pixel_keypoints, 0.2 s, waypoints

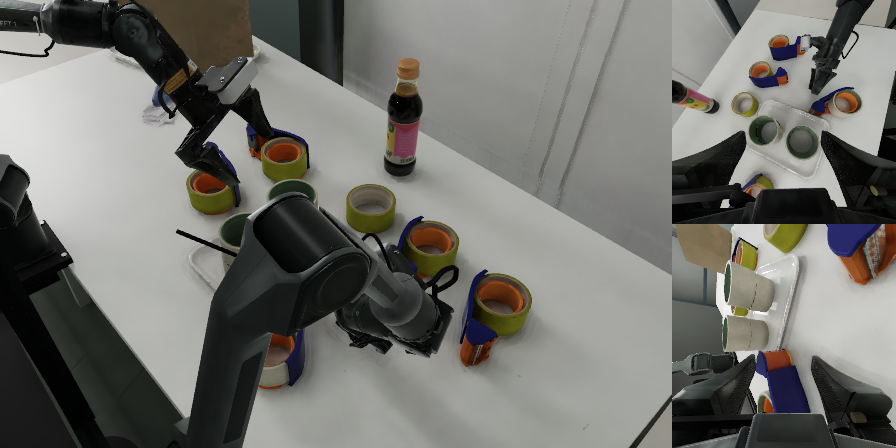R -9 115 883, -50 -1 87, 56 76 33, 71. L -130 -104 866, 59 67 45, -41 73 -55, 99. Camera 749, 0 -73 -69

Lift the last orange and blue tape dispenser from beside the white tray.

R547615471481580475520635474 L355300500390438499432355501
